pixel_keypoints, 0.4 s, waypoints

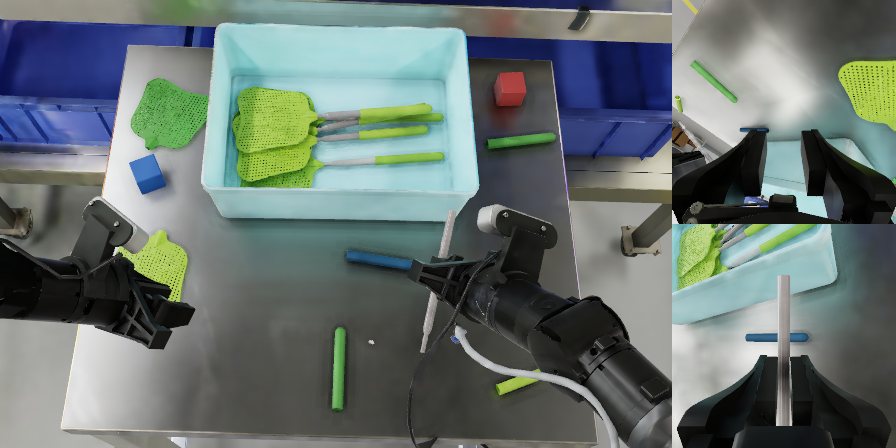R 122 50 792, -33 -21 92, 88 27 38, 8. L -176 87 769, 55 17 82, -70 -43 57, 28. Camera 842, 3 -41 -91

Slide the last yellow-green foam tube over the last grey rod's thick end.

R633613504561533486574541487 L306608498394617483417637477
